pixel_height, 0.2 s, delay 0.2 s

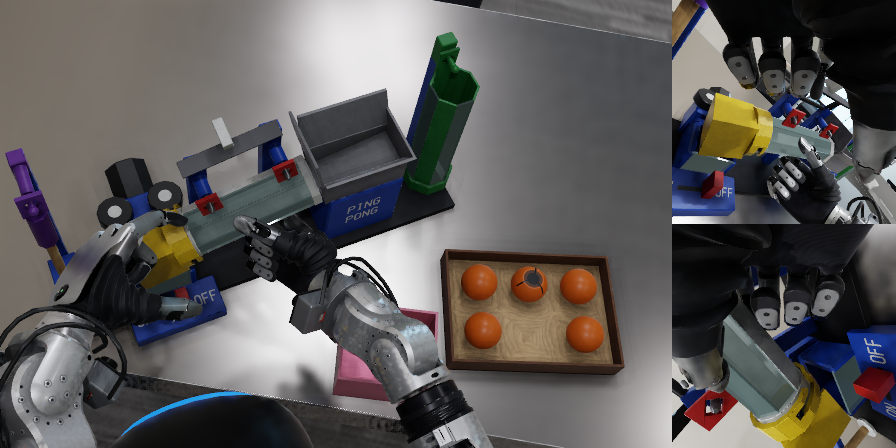R -27 762 394, -79 -51 35, 15 -71 -69, 46, tips 8 -74 139, 8 -139 138, 15 -88 86, 26 -93 78, 38 -100 70. L -72 690 302, 88 43 18, -19 -3 98, 67, tips -3 63 132, -3 154 130, 11 95 81, 26 99 78, 41 103 69. Camera 865, 8 89 46, 100 -9 0

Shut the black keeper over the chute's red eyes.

R234214101500500500454t500500500m500500500r500500500 L180272175500500500503t500501500i500499500
